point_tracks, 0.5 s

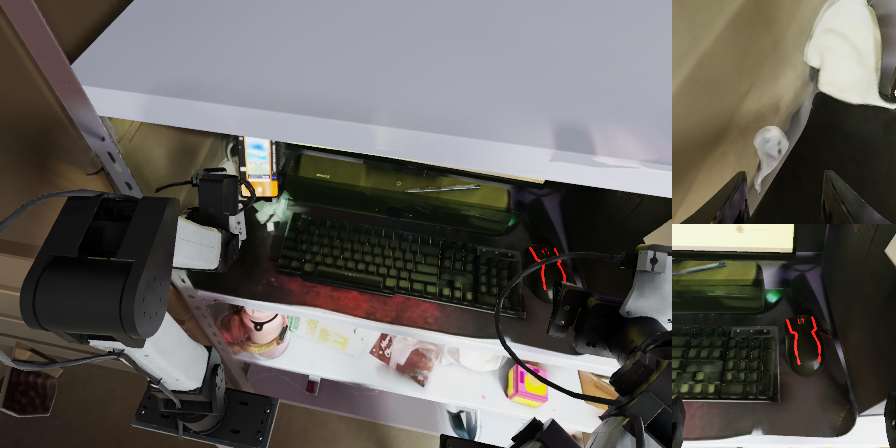R 332 89 541, 15 -35 92, 98 15 -11, 98. L -242 -16 836, -35 -23 91, 93 -13 33, 37. Camera 718, 1 -59 -80
0: (649.6, 355.7, 0.430)
1: (551.5, 287.3, 0.547)
2: (650.1, 303.0, 0.535)
10: (217.5, 230.5, 0.727)
11: (226.1, 213.8, 0.845)
12: (196.0, 217.4, 0.827)

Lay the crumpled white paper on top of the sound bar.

0: (649.6, 355.7, 0.430)
1: (551.4, 287.2, 0.547)
2: (650.0, 303.0, 0.535)
10: (217.4, 228.7, 0.726)
11: (226.0, 210.9, 0.844)
12: (195.4, 214.7, 0.825)
